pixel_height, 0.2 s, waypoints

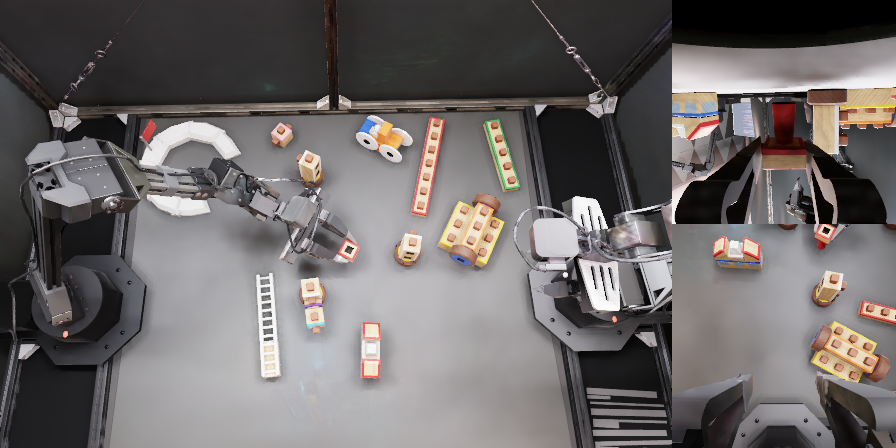R 290 690 156, -43 90 -1, -2 0 100, 51. L 16 873 235, 86 26 -44, 46 -3 89, 31. Camera 925, -1 95 31, 100 1 0

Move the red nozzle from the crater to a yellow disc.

R538270235500500500501 L349249045500500499469
